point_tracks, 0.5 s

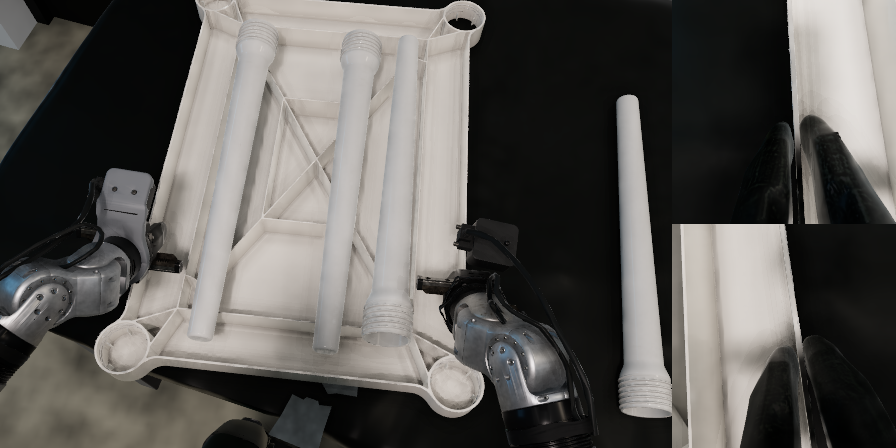R 144 65 713, 6 -20 98, 99 9 -5, 3. L -219 8 740, 5 -26 96, 99 11 -2, 3. Camera 714, 0 -42 -91
0: (479.0, 316.7, 0.596)
1: (452.1, 279.6, 0.714)
2: (472.1, 281.5, 0.712)
10: (111.3, 263.5, 0.625)
11: (161.4, 231.8, 0.740)
12: (142.0, 229.5, 0.741)

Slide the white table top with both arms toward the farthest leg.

0: (539.6, 319.5, 0.589)
1: (507.1, 278.0, 0.705)
2: (524.9, 280.5, 0.704)
10: (169.1, 249.6, 0.625)
11: (211.7, 217.1, 0.739)
12: (195.2, 214.5, 0.739)
